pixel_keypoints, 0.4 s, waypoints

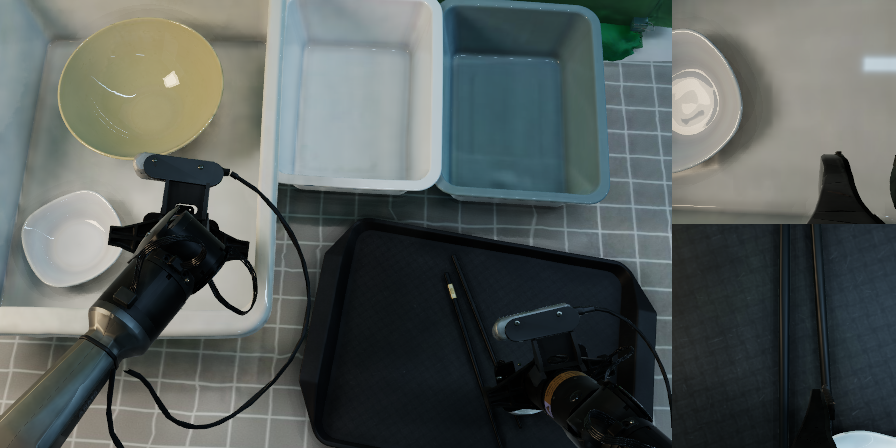R 227 166 946, -9 -7 99, 97 -24 7, 59. L -179 15 914, -21 -5 98, 97 12 21, 27. Camera 1015, 0 -38 -93

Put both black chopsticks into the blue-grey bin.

R691715515629710513687686514 L379540460413506462367507470
